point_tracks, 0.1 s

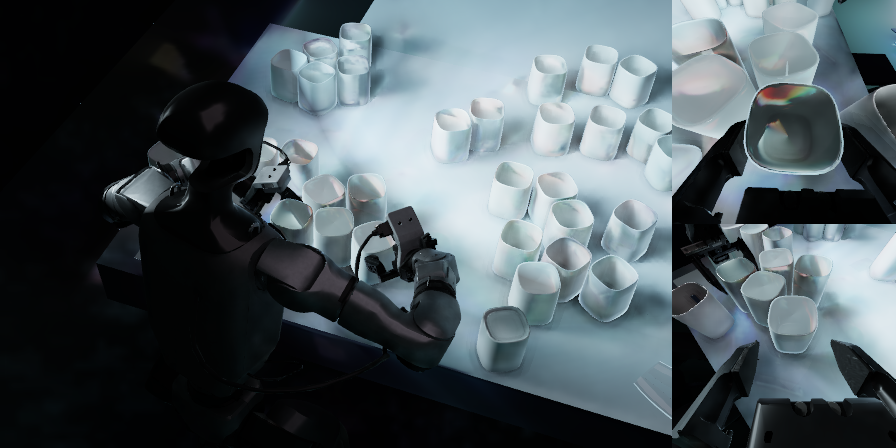R 93 49 1467, -36 -13 92, 90 -31 31, 79. L -81 -1 1573, 75 62 24, -36 67 -65, 80. Camera 1220, 0 -68 -74
0: (421.7, 265.1, 1.356)
1: (364.4, 262.1, 1.451)
2: (414.8, 243.6, 1.482)
10: (241.9, 182.5, 1.544)
11: (281.5, 242.3, 1.540)
12: (302.5, 205.8, 1.605)

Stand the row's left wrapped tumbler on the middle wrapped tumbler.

0: (421.6, 265.1, 1.356)
1: (364.1, 262.1, 1.451)
2: (415.0, 243.4, 1.482)
10: (242.1, 182.5, 1.544)
11: (286.1, 234.5, 1.553)
12: (298.5, 213.0, 1.591)
